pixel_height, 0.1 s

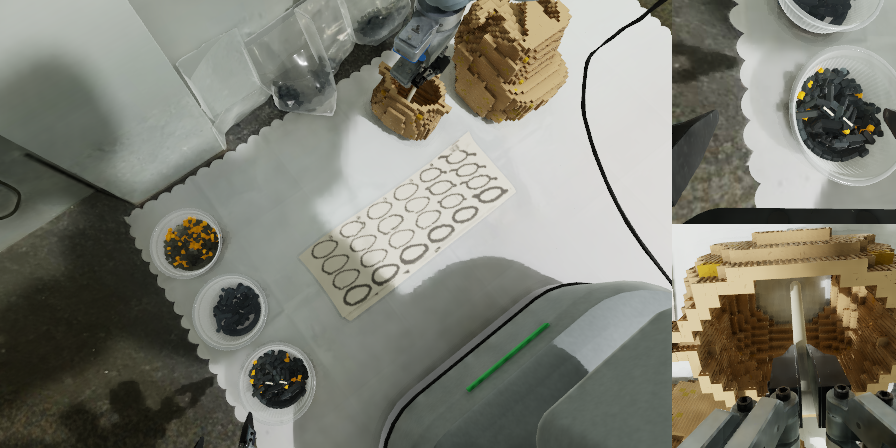R 170 678 460, 6 99 8, -78 0 62, 8. L -184 668 -191, -4 80 60, 84 -30 45, 101. Camera 790, 0 97 23, 100 0 0

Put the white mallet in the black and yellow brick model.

R416088099499501500492 L226425122500500500501
